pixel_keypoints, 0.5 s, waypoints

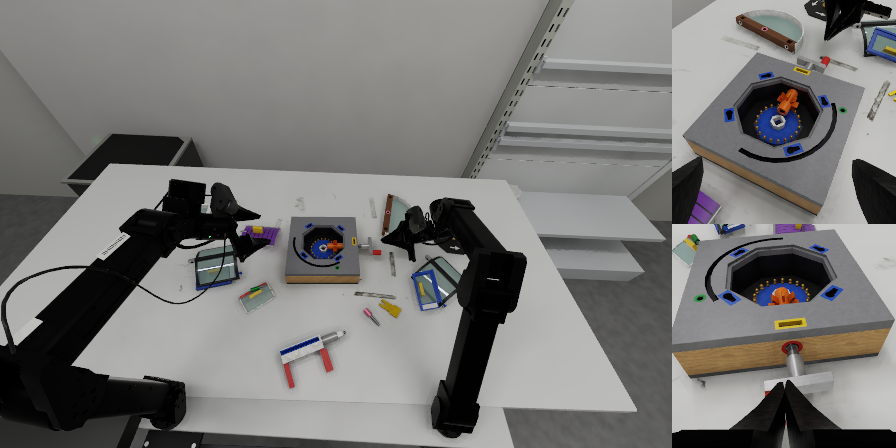R 146 50 816, -89 23 40, 10 -75 66, 0. L -185 12 664, 72 4 69, 49 68 -55, 87. Camera 739, 3 -64 -77

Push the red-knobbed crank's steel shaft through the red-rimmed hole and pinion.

R587521569549535548547527547 L374505500433533497418485503
